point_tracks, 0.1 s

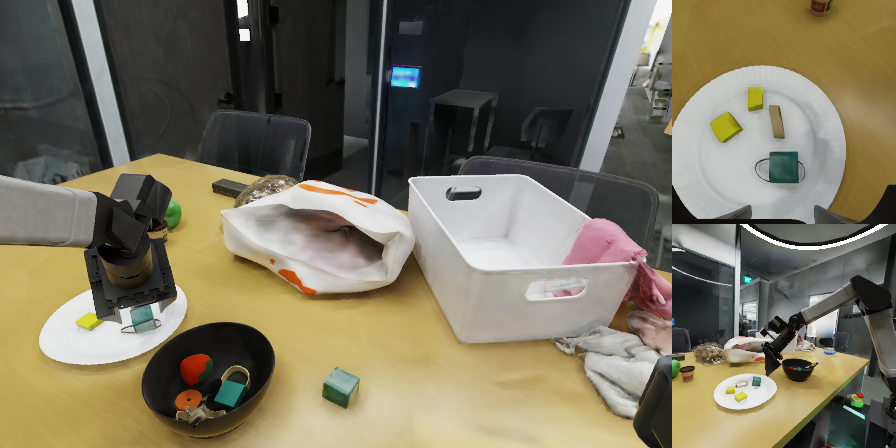R -308 141 624, -36 41 84, 86 -20 47, 55. Camera 483, 1 -89 -46
0: (135.8, 293.4, 0.523)
1: (114.0, 320.7, 0.606)
2: (166.1, 306.4, 0.641)

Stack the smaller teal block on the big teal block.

0: (134.6, 287.6, 0.526)
1: (112.3, 312.4, 0.610)
2: (164.3, 297.8, 0.646)
